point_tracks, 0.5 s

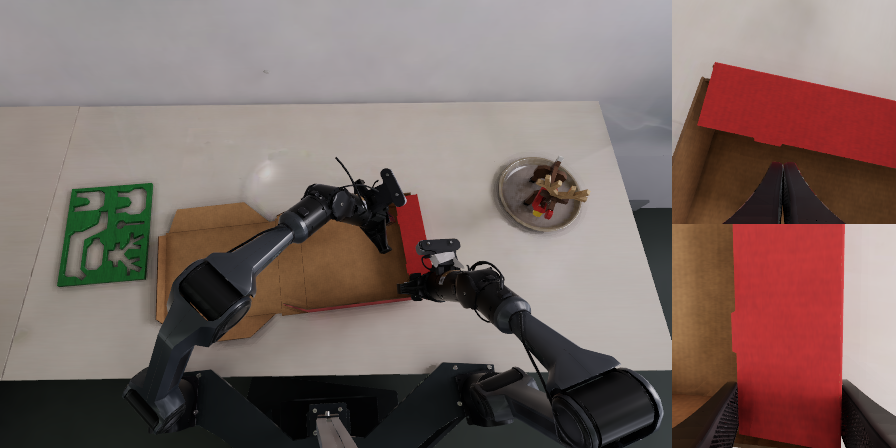R 189 130 914, -21 12 97, 98 -5 22, 53. L 114 -8 918, 58 14 80, 31 87 -38, 0. Camera 956, 0 -37 -93
0: (449.5, 285.4, 0.797)
1: (407.5, 285.6, 0.906)
2: (439.1, 283.0, 0.922)
10: (358.8, 211.3, 0.822)
11: (390.2, 224.5, 0.914)
12: (386.9, 216.5, 0.922)

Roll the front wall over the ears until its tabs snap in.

0: (451.3, 288.1, 0.797)
1: (412.2, 288.9, 0.908)
2: (438.8, 286.7, 0.920)
10: (355.6, 210.2, 0.821)
11: (386.4, 222.2, 0.916)
12: (383.3, 214.0, 0.922)
